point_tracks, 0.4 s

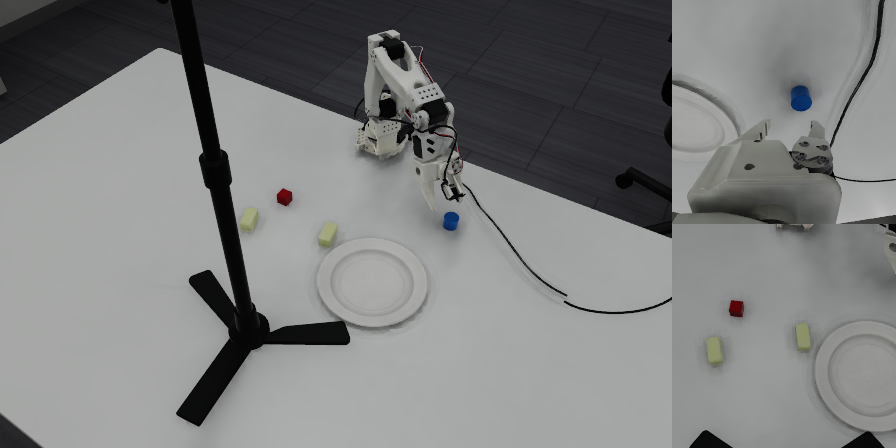R 176 -35 922, 15 86 50, 91 -31 26, 39. Camera 712, 0 -68 -73
0: (439.0, 134.5, 0.863)
1: (427.4, 208.2, 0.915)
2: (458.5, 197.4, 0.930)

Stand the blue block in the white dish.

0: (447.3, 141.6, 0.874)
1: (436.5, 213.9, 0.926)
2: (463.9, 201.0, 0.948)
